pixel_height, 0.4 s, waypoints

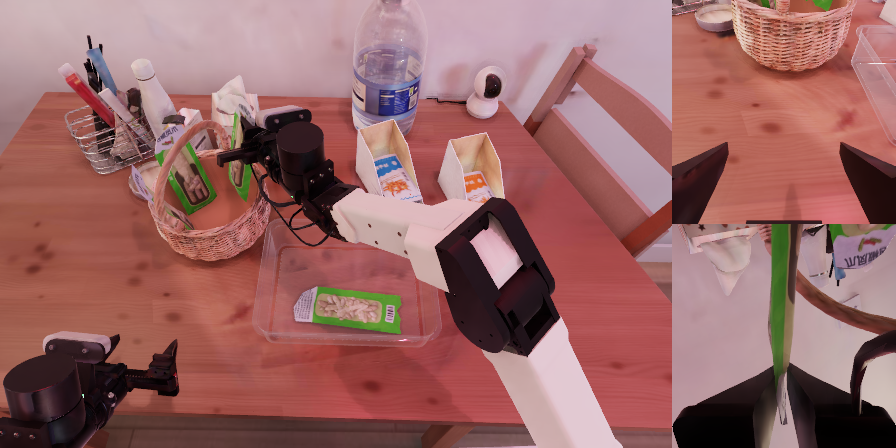R -148 469 553, -59 3 81, -78 -27 -56, 4. L -278 604 229, 12 57 82, 99 -6 -11, 88. Camera 696, 0 80 59, 100 0 0

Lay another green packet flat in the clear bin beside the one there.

R243097279501502500496 L144345091
